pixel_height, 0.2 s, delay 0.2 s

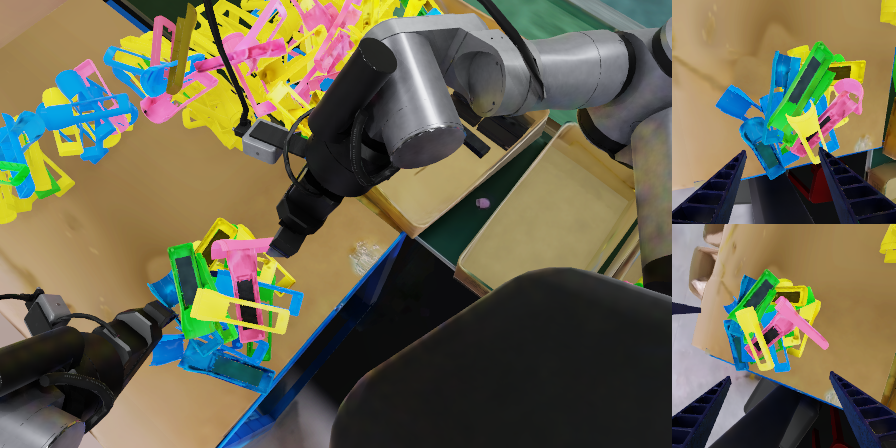R -67 578 215, -52 85 -9, 37 32 87, 103. L -252 640 69, 4 92 38, 60 -32 73, 73. Camera 878, 0 94 35, 100 0 0

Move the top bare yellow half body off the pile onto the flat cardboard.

R287223300500500500500 L199313210493456509499
